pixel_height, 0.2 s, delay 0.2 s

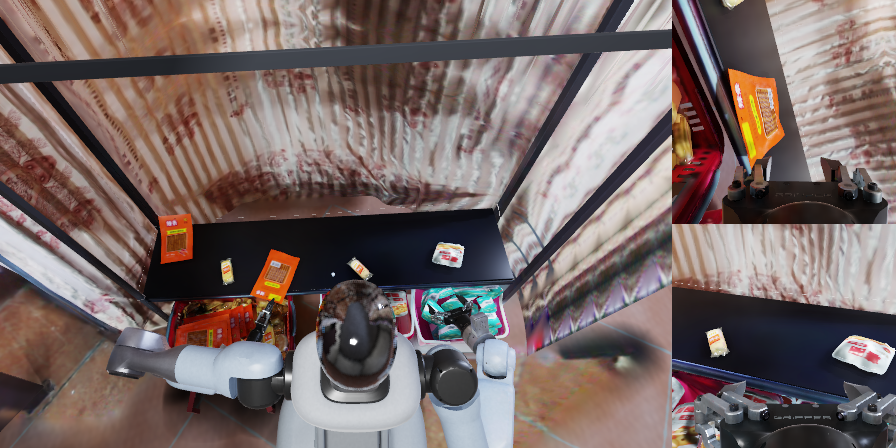R 331 1240 449, -27 58 77, 95 2 31, 103. L -264 1340 471, 30 22 93, 24 -96 15, 55. Camera 1424, -2 86 52, 100 2 0

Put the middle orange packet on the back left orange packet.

L274309021511477476494
